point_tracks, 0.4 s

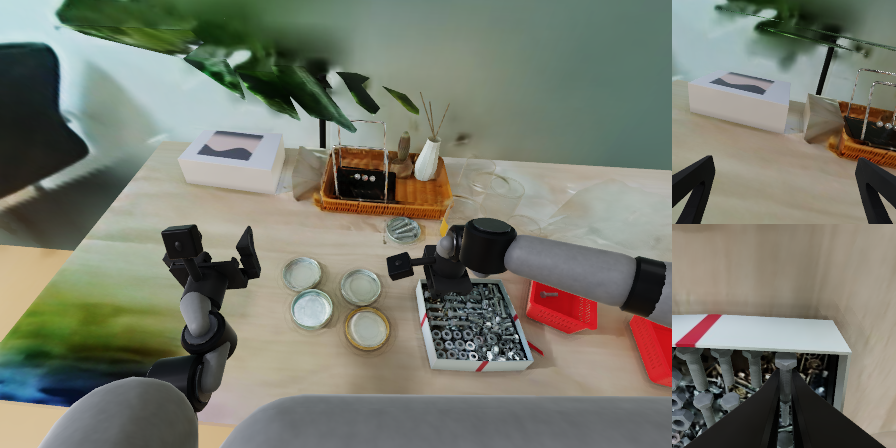R 201 139 666, -1 70 72, -1 -72 70, 7. L -194 20 572, 0 -72 70, 99 -9 -10, 89. Base. Camera 614, 1 -69 -72
0: (452.1, 255.9, 0.580)
1: (437.8, 299.2, 0.657)
2: (434.8, 287.7, 0.675)
10: (203.7, 295.9, 0.489)
11: (253.9, 232.6, 0.566)
12: (193.3, 238.2, 0.578)
base: (0.000, 0.000, 0.000)

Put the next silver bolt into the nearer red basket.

0: (480.2, 235.9, 0.540)
1: (461.0, 283.1, 0.619)
2: (456.5, 274.2, 0.633)
10: (203.7, 295.9, 0.489)
11: (253.8, 232.6, 0.567)
12: (193.4, 238.2, 0.578)
